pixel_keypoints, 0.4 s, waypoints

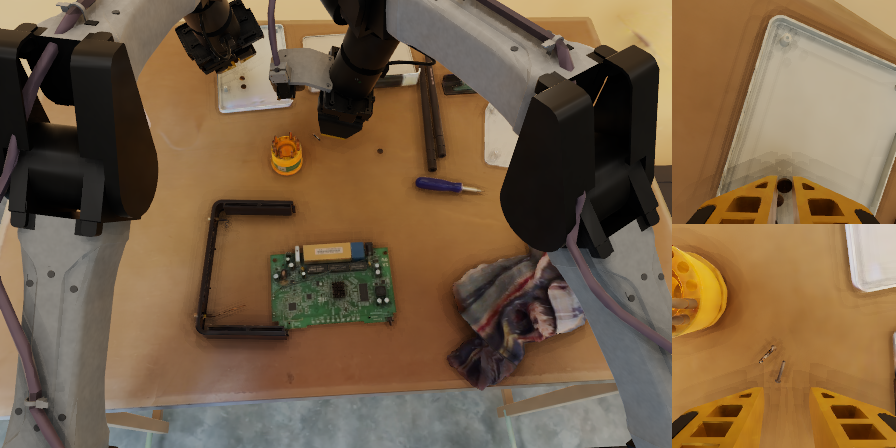R -7 -148 663, -29 35 89, 4 -92 38, 24. L -153 -250 712, 2 5 100, 88 -47 1, 7. Camera 562, 2 -44 -90

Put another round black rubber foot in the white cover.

R522265508492370504494327507 L377194498406246498393255498
